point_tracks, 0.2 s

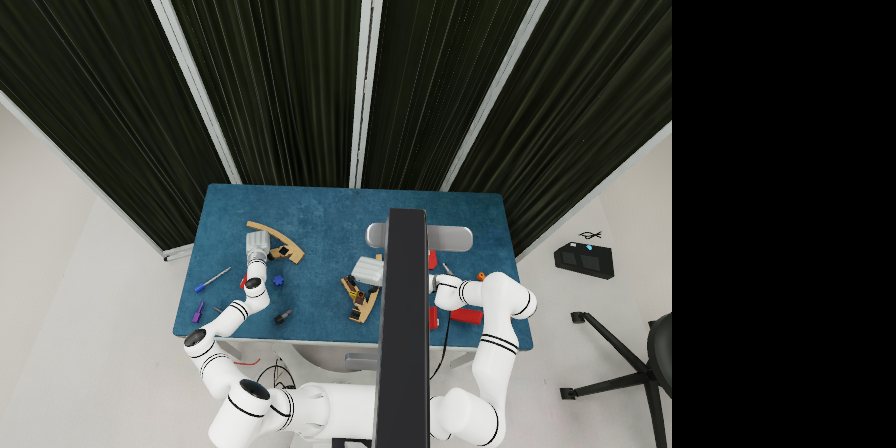R 85 209 1192, -12 68 72, -90 -38 22, 43, tips -10 70 133, -8 134 140, -15 90 84, -33 89 79, -52 94 76. L -239 96 1334, 24 40 89, -26 -85 45, 56, tips -7 56 137, -6 131 145, 5 84 86, 23 85 82, 42 91 79. Camera 1268, 1 -48 -88
0: (368.6, 265.7, 1.105)
1: (370.9, 291.6, 1.185)
2: (353.2, 283.5, 1.199)
3: (-0.010, 0.070, 0.133)
4: (-0.008, 0.134, 0.140)
5: (-0.015, 0.090, 0.084)
6: (-0.033, 0.089, 0.079)
7: (-0.052, 0.094, 0.076)
10: (256.9, 238.4, 1.228)
11: (269.2, 241.2, 1.352)
12: (272.9, 259.5, 1.317)
13: (-0.007, 0.056, 0.137)
14: (-0.006, 0.131, 0.145)
15: (0.005, 0.084, 0.086)
16: (0.023, 0.085, 0.082)
17: (0.042, 0.091, 0.079)

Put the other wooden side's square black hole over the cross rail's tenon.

0: (368.6, 265.7, 1.105)
1: (371.8, 292.0, 1.185)
2: (352.3, 283.1, 1.200)
10: (258.3, 240.3, 1.239)
11: (270.2, 242.1, 1.364)
12: (274.4, 262.1, 1.326)
13: (-0.007, 0.057, 0.137)
14: (-0.006, 0.130, 0.145)
15: (0.006, 0.084, 0.087)
